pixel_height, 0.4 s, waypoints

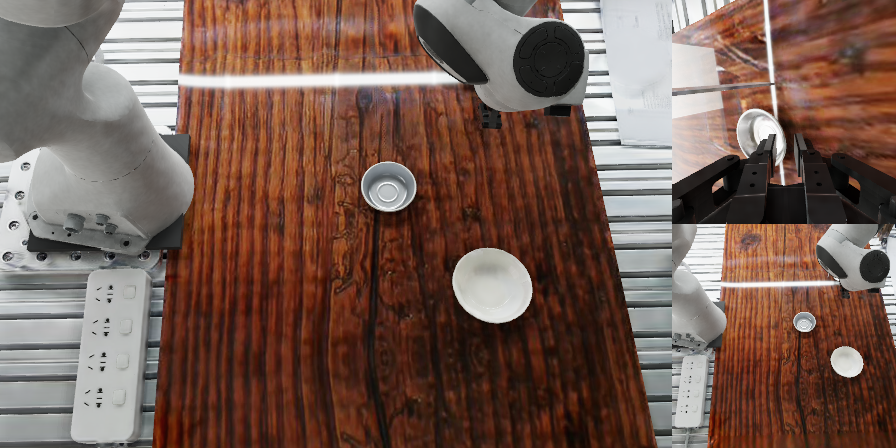R 208 768 529, 4 86 51, -6 51 -86, 17. Camera 800, -1 93 37, 100 1 0

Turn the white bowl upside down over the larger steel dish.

R489104068500505501509
